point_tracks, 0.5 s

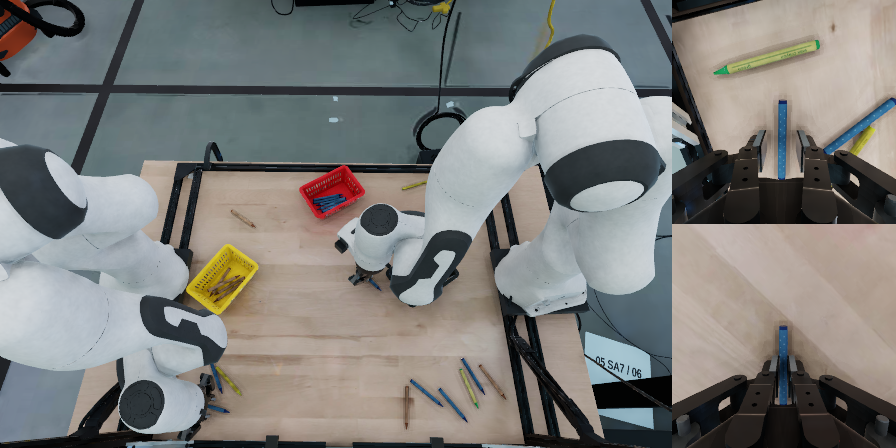R 83 134 1038, 0 44 90, 73 -62 30, 7. L -298 420 905, 1 43 90, 24 -88 42, 28. Camera 1016, -1 -44 -90
0: (371.0, 258.7, 0.930)
1: (363.8, 278.3, 1.034)
2: (371.0, 271.5, 1.042)
10: (188.3, 405.8, 0.796)
11: (210.4, 395.5, 0.915)
12: (202.4, 417.8, 0.895)

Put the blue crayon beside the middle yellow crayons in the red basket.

0: (360.8, 230.3, 0.912)
1: (357.6, 253.4, 1.015)
2: (361.9, 247.4, 1.022)
